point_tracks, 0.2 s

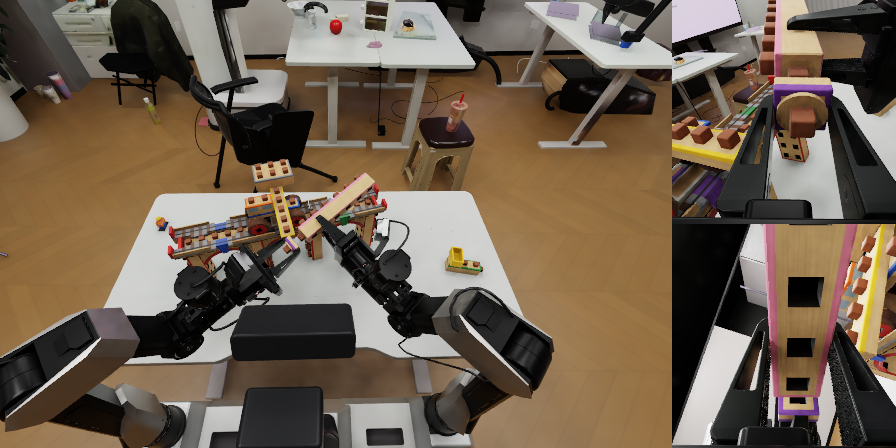R -30 -1 629, -67 -70 26, -2 36 93, 31. L -93 47 615, 76 -61 24, 65 71 -27, 30. Camera 804, 1 -63 -78
0: (361.5, 265.7, 0.598)
1: (321.3, 219.0, 0.605)
2: (321.9, 227.9, 0.653)
10: (241.1, 286.0, 0.585)
11: (297.9, 256.4, 0.608)
12: (282.7, 238.4, 0.621)

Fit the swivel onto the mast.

0: (361.2, 267.3, 0.603)
1: (322.0, 223.5, 0.626)
2: (322.2, 227.0, 0.644)
10: (241.1, 285.8, 0.585)
11: (293.2, 250.8, 0.612)
12: (287.2, 243.7, 0.618)
